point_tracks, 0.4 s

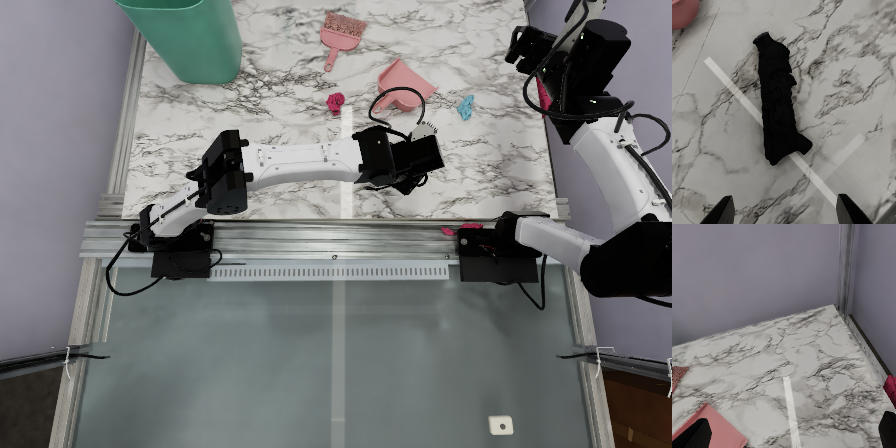R 407 -373 668, 4 -82 57, 97 17 19, 94. L 157 -131 778, 36 -16 92, 74 65 -17, 59. Camera 812, 1 -23 -97
0: (559.1, 72.3, 0.599)
1: (513.9, 30.7, 0.657)
2: (562.2, 46.6, 0.679)
10: (392.9, 168.6, 0.668)
11: (416.1, 178.6, 0.771)
12: (390.2, 157.7, 0.785)

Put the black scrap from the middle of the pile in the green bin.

0: (559.1, 72.3, 0.599)
1: (513.9, 30.6, 0.657)
2: (562.1, 46.6, 0.679)
10: (394.2, 166.9, 0.666)
11: (418.4, 173.9, 0.769)
12: (391.7, 153.4, 0.781)
